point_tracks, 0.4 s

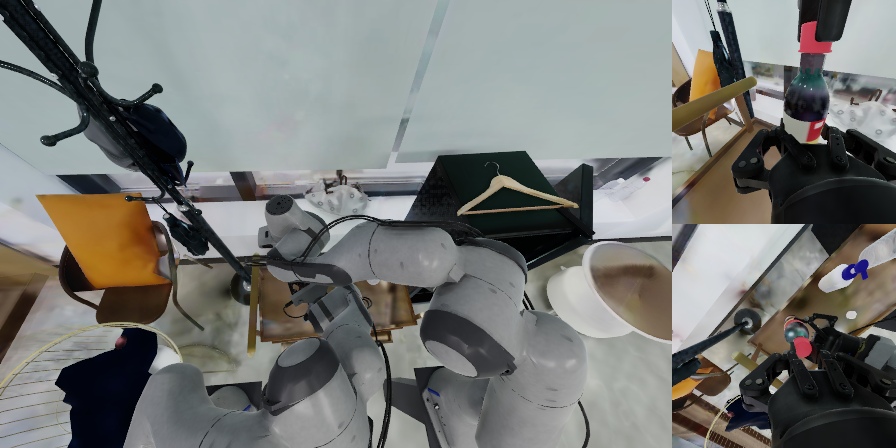R -150 129 882, -3 52 86, 78 55 -30, 31. L -158 189 991, -55 -56 62, 83 -46 32, 60. Camera 1737, 4 -51 -86
0: (290.9, 244.7, 0.779)
1: (290.2, 255.1, 0.890)
2: (300.3, 263.3, 0.874)
10: (311.9, 291.2, 0.917)
11: (306.2, 264.9, 1.004)
12: (289.1, 275.0, 0.978)

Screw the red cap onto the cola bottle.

0: (291.9, 248.1, 0.803)
1: (293.9, 260.2, 0.908)
2: (297.8, 263.4, 0.902)
10: (312.0, 291.4, 0.916)
11: (302.1, 267.5, 0.997)
12: (293.5, 272.6, 0.984)
